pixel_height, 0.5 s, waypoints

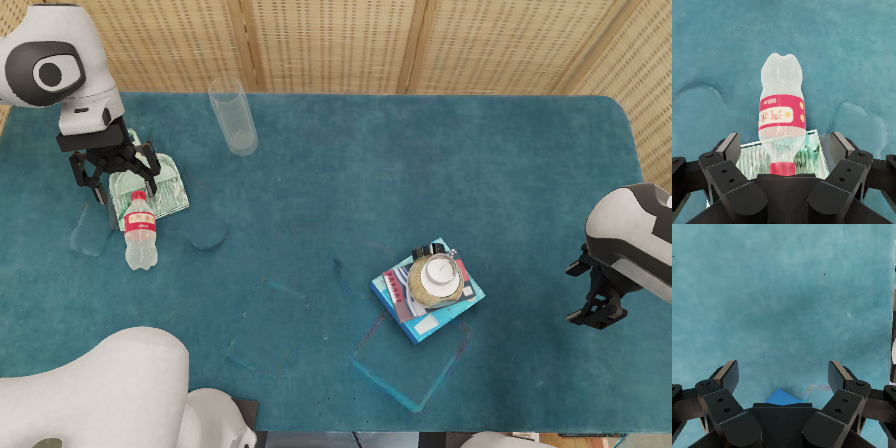R 400 748 167, -20 97 -15, -25 -20 -95, 80. L -388 790 365, 8 82 -57, -98 -4 -19, 80. Camera 871, 1 93 36, 100 -1 0

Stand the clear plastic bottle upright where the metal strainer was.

R574295123499500500501 L140222030502499498499
